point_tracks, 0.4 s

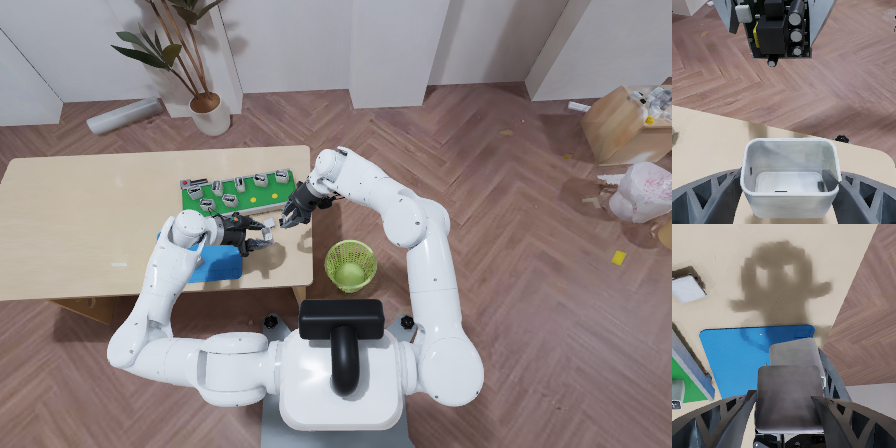R -154 -17 1141, -61 53 58, 16 81 -57, 37. L -224 40 1184, 74 8 67, 30 85 -44, 46. Camera 1227, -1 -46 -89
0: (307.8, 195.9, 1.071)
1: (284.7, 211.2, 1.158)
2: (286.3, 226.1, 1.125)
10: (230.1, 234.2, 1.103)
11: (267.5, 245.8, 1.170)
12: (262.9, 227.7, 1.199)

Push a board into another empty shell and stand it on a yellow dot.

0: (292.1, 200.3, 1.060)
1: (269.2, 217.0, 1.142)
2: (273.4, 230.7, 1.119)
10: (230.1, 233.9, 1.104)
11: (267.2, 244.6, 1.171)
12: (263.1, 228.3, 1.197)
